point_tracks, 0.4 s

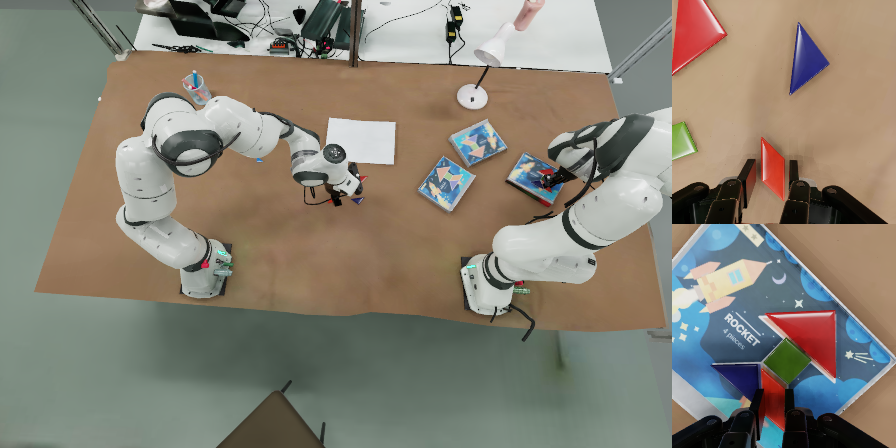R 858 -157 1236, 0 31 95, 99 -15 4, 19. L -6 -106 1248, 0 31 95, 24 93 -30, 32. Camera 1172, 0 -31 -95
0: (570.3, 170.8, 1.122)
1: (544.1, 185.7, 1.235)
2: (553.4, 184.3, 1.237)
10: (334.3, 185.5, 1.134)
11: (335.9, 203.7, 1.241)
12: (333.0, 192.3, 1.256)

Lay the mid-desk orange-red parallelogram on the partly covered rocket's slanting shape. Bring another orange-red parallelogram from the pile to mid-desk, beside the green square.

0: (570.1, 170.9, 1.121)
1: (542.2, 185.9, 1.234)
2: (555.0, 184.1, 1.237)
10: (334.3, 184.9, 1.130)
11: (336.0, 203.3, 1.237)
12: (333.1, 191.9, 1.252)
